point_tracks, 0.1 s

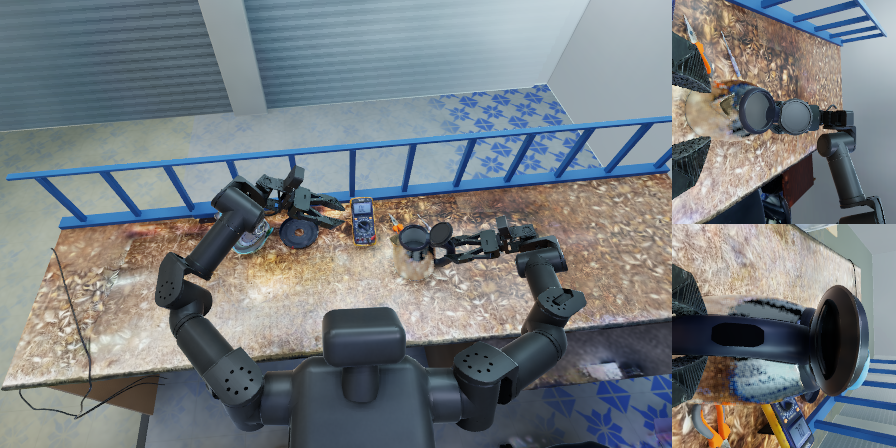R 374 95 1246, -90 20 39, 5 -84 55, 30. L 19 -24 1111, 90 27 34, -4 83 -55, 40. Camera 1226, -3 -56 -83
0: (483.4, 245.5, 1.199)
1: (446.9, 258.5, 1.232)
2: (445.2, 245.5, 1.260)
10: (305.5, 205.0, 1.070)
11: (342.1, 224.6, 1.095)
12: (342.6, 208.1, 1.128)

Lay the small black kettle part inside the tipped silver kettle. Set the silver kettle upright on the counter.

0: (483.0, 247.8, 1.207)
1: (446.3, 256.7, 1.248)
2: (445.6, 251.6, 1.259)
10: (305.5, 205.0, 1.070)
11: (342.1, 224.5, 1.095)
12: (342.6, 208.1, 1.128)
